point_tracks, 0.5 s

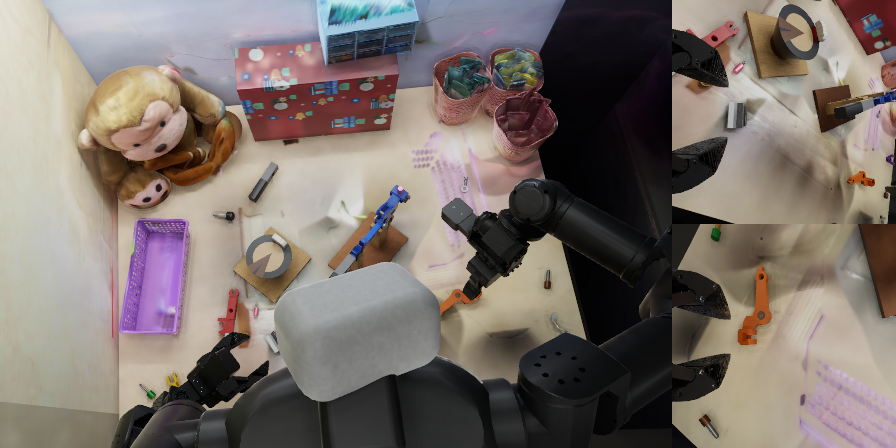R 315 137 1208, 10 44 89, 78 -59 21, 41. L -168 268 1182, 50 -23 84, 63 76 -17, 59. Camera 1266, -2 -35 -93
0: (490.1, 266.8, 1.101)
1: (471.4, 296.2, 1.202)
2: (492.0, 278.9, 1.214)
10: (218.4, 376.6, 1.081)
11: (268.1, 365.4, 1.175)
12: (245.5, 335.8, 1.188)

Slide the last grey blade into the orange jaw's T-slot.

0: (490.4, 266.8, 1.101)
1: (471.7, 296.3, 1.202)
2: (492.5, 278.8, 1.215)
10: (219.1, 365.9, 1.088)
11: (266.2, 364.8, 1.183)
12: (246.1, 333.8, 1.203)
